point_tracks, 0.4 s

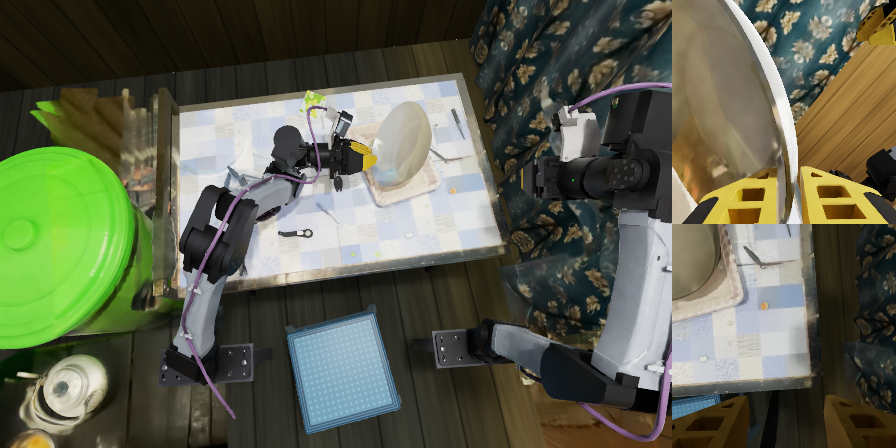R 353 -81 614, -2 -16 99, 100 -7 0, 34. L 78 -146 791, 99 5 -10, -11 56 -82, 7. Camera 876, -1 -31 -95
0: (594.1, 178.5, 0.495)
1: (527.3, 177.3, 0.613)
2: (559.1, 175.1, 0.614)
10: (317.4, 155.7, 0.803)
11: (371.3, 160.1, 0.780)
12: (371.7, 155.1, 0.802)

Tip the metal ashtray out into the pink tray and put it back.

0: (594.0, 178.6, 0.495)
1: (527.1, 177.4, 0.614)
2: (559.1, 175.2, 0.614)
10: (317.8, 149.7, 0.772)
11: (373.7, 155.2, 0.753)
12: (374.1, 150.5, 0.768)
